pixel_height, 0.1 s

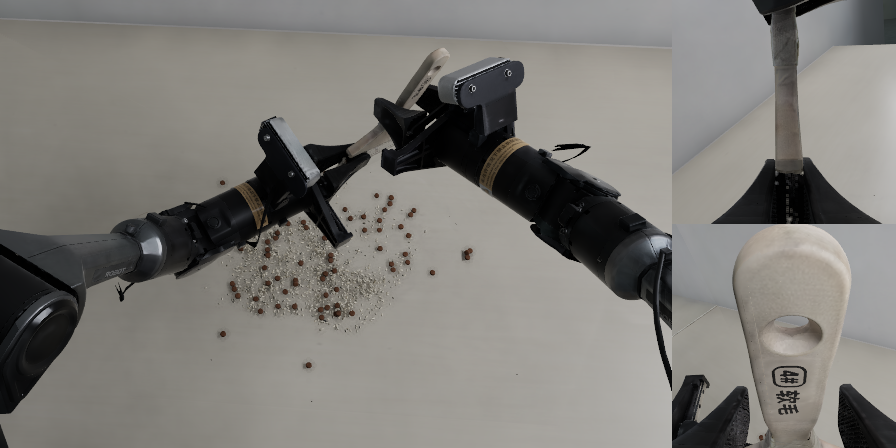R 70 574 426, -61 28 74, 79 24 57, 48. L 21 657 410, 81 17 56, 53 20 -82, 11. Camera 835, 0 90 44, 100 0 0

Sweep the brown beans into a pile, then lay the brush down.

R394098257500499500501 L355157178500500500489
